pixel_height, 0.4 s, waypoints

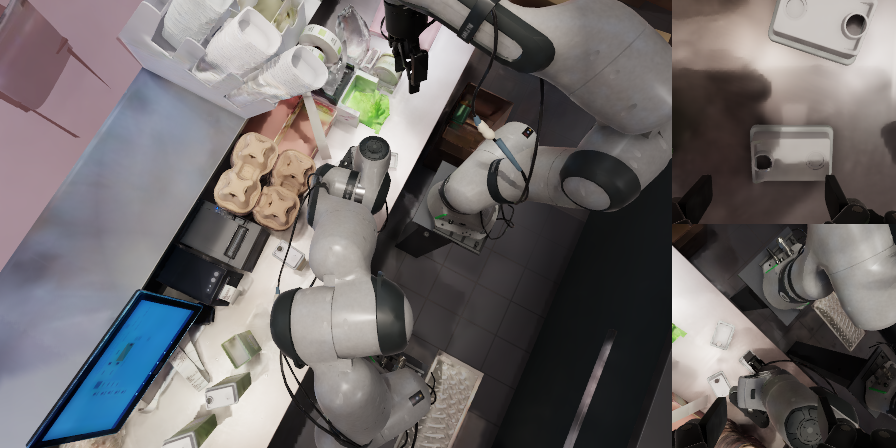R 148 717 437, 17 92 -35, 26 -39 -88, 74. L 99 1162 304, 3 100 -6, 53 4 85, 89. Camera 1210, 0 98 18, 100 0 0

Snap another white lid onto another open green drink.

R407080492500500500501 L367190061507499502499
